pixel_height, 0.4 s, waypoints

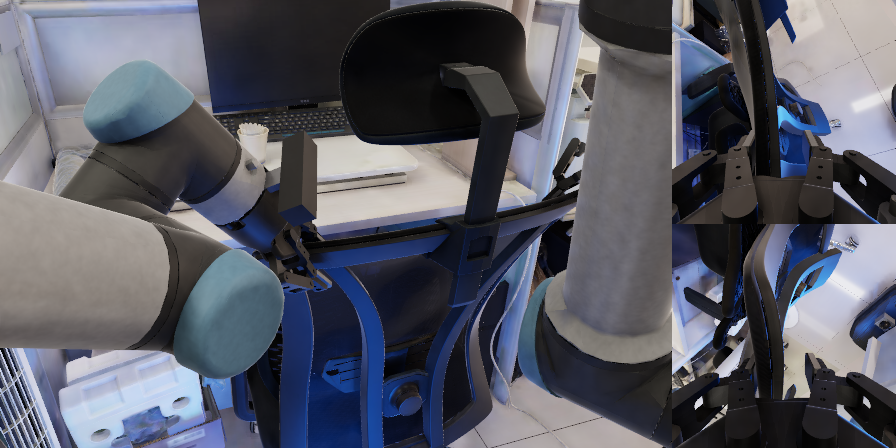R 323 325 637, -63 78 -2, 57 44 -69, 40. L -22 326 511, 49 78 40, 1 45 -89, 40. Camera 542, 0 47 88, 100 0 0

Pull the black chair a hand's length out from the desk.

R577225216500501498501 L320278214498500500499
